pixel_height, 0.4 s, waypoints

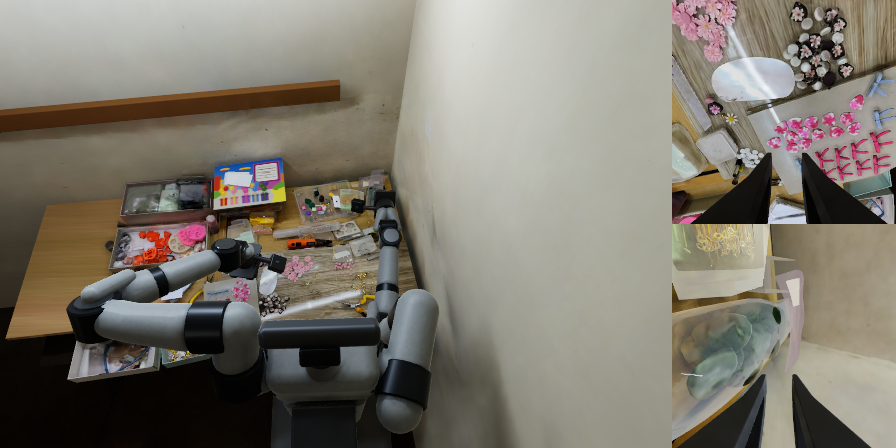R 155 1142 845, -1 47 88, 1 -88 47, 18. L -246 1069 508, -1 100 0, -14 0 -99, 20. Camera 1191, 0 84 54, 100 0 0

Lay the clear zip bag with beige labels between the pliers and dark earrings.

R383190044501501499501 L251274122500500500501
